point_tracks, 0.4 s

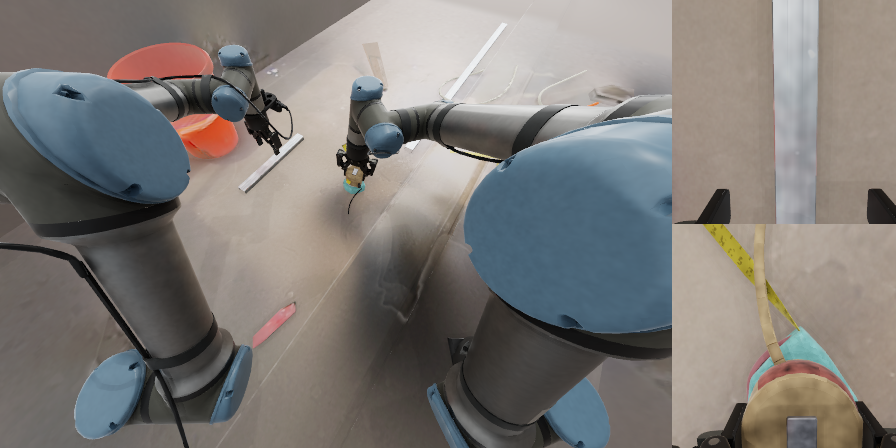R 71 -183 735, 1 43 90, 93 32 -16, 69. L -269 -301 783, 0 43 90, 82 52 -25, 87. Camera 650, -1 -43 -90
0: (357.7, 151.3, 0.626)
1: (343.8, 172.5, 0.742)
2: (365.9, 179.0, 0.727)
10: (258.4, 122.7, 0.674)
11: (279.2, 155.1, 0.769)
12: (259.7, 143.9, 0.796)

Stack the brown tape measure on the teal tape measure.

0: (357.6, 152.4, 0.630)
1: (348.6, 174.7, 0.742)
2: (360.8, 178.2, 0.735)
10: (258.5, 122.7, 0.674)
11: (279.2, 155.1, 0.769)
12: (259.8, 143.9, 0.796)
